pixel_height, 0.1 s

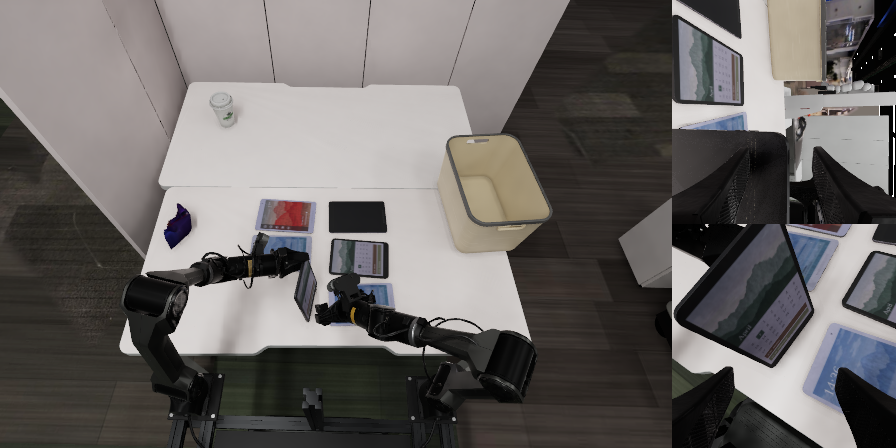R 11 933 354, -47 75 46, 86 27 43, 77. L -72 909 464, 93 27 26, 29 -95 -5, 49. Camera 1096, 2 84 54, 100 -2 0

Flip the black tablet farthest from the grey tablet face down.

R328296202492523506507 L302261187500500500499
